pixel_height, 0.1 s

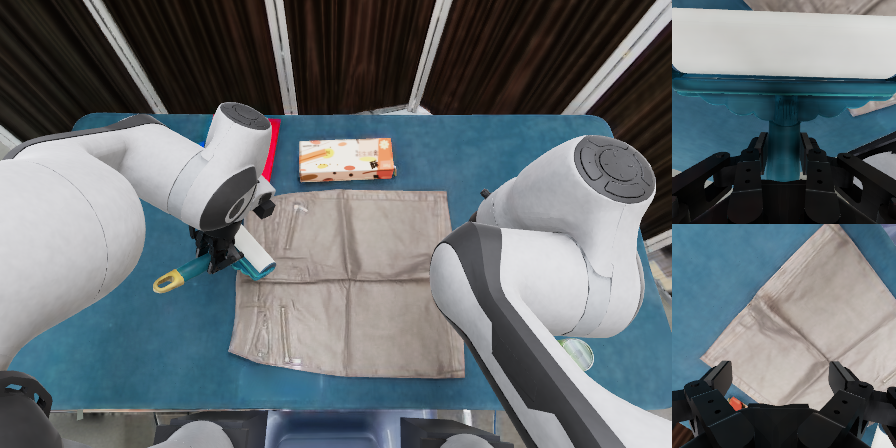R 207 613 195, -8 99 9, -72 0 -69, 85. L -237 721 213, -37 86 -35, 70 0 -72, 28. Camera 858, 1 93 37, 100 -1 0

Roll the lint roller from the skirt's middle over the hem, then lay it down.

R432254251502501502499 L224255134498471501472
